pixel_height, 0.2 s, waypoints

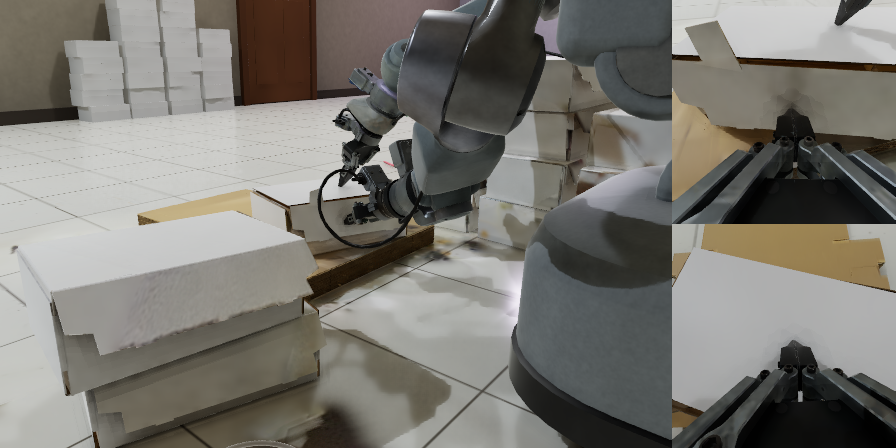R 11 267 1137, -40 85 35, 66 0 75, 0. L 21 316 1015, -50 45 74, 83 0 56, 0. Camera 428, 0 30 95, 100 0 0

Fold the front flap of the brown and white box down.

R343186157500500499500 L349223111500501500500
